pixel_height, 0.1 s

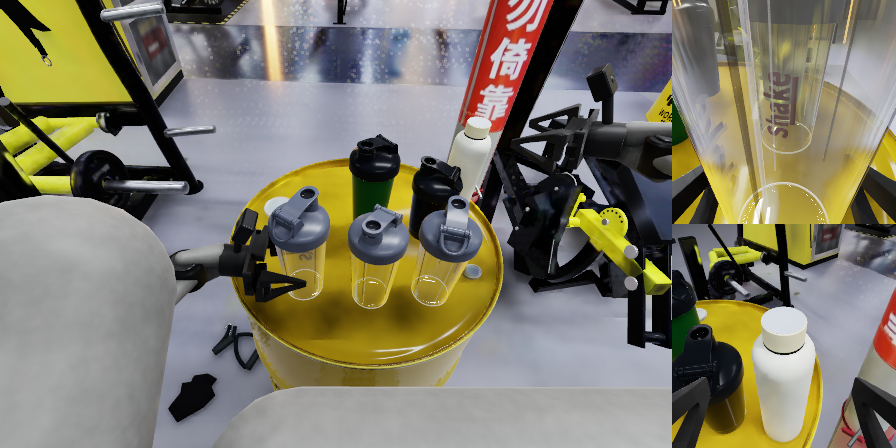R 344 308 531, -74 26 62, 65 0 76, 89. L -59 468 359, 99 10 0, 0 -1 -100, 75. Base. Camera 545, 0 71 70, 100 -1 0

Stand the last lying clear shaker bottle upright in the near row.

R528134237500500500501 L302267070501499499460 B500500500
